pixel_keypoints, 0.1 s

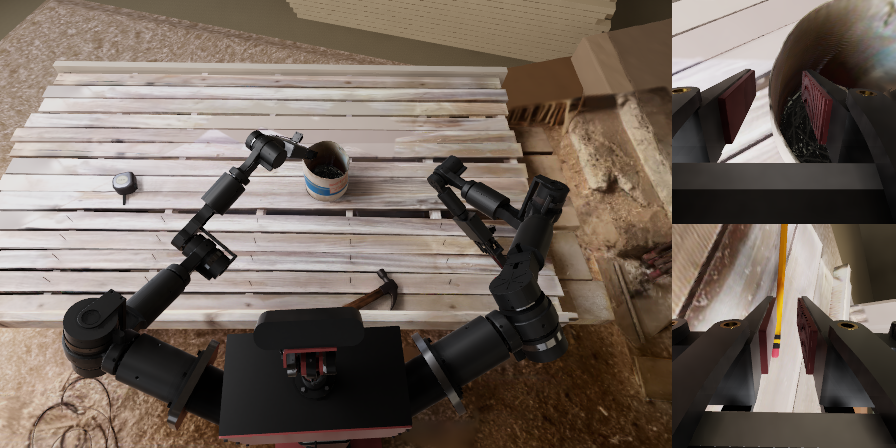R 544 131 1325, 67 72 20, 19 11 -98, 16. L -95 -254 1446, 35 -8 93, 86 42 -28, 38. Camera 1360, 0 -50 -86

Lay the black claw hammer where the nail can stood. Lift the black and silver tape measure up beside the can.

R645521500662558504671562496 L458389501481400500465389502
